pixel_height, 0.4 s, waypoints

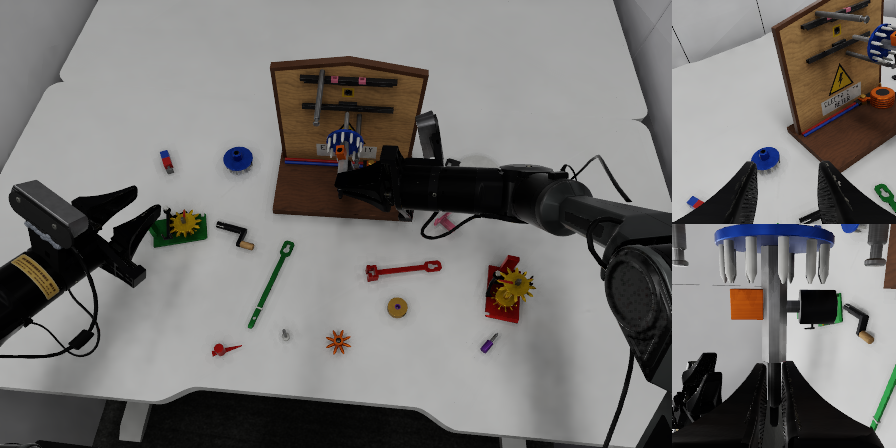R 15 524 367, -94 26 24, 26 96 0, 6. L -236 488 309, 51 27 82, 80 21 -57, 31. Camera 702, 0 87 50, 100 0 0

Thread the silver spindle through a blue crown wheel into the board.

R349164182498500505494 L155206219495509473501
